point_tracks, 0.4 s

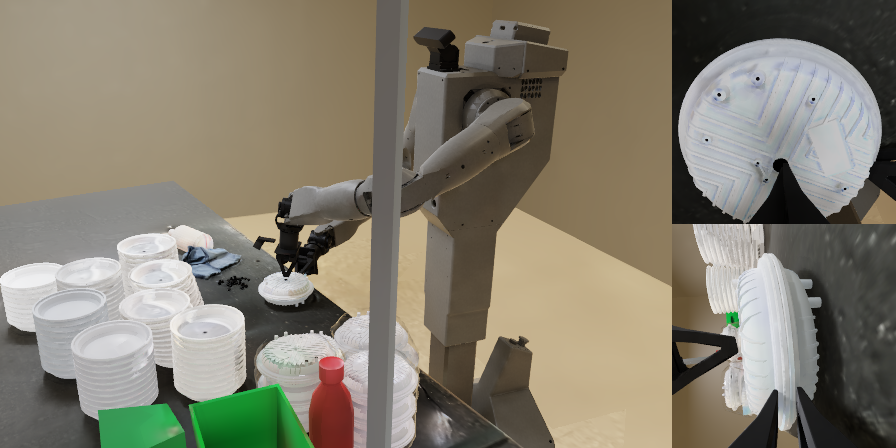R -122 164 2069, -32 51 -80, 7 85 52, 12. L -152 151 1977, -10 93 35, 12 -34 93, 0. Base. Camera 902, 0 -94 -34
0: (311.1, 254.9, 2.165)
1: (297.3, 271.4, 2.061)
2: (298.3, 279.6, 2.077)
10: (289.2, 237.1, 1.934)
11: (286.8, 272.1, 1.986)
12: (285.5, 274.8, 1.968)
base: (0.000, 0.000, 0.000)

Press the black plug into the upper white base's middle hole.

0: (311.1, 254.9, 2.165)
1: (297.5, 273.0, 2.064)
2: (298.1, 278.1, 2.074)
10: (286.9, 239.4, 1.931)
11: (284.2, 274.4, 1.983)
12: (283.0, 277.1, 1.964)
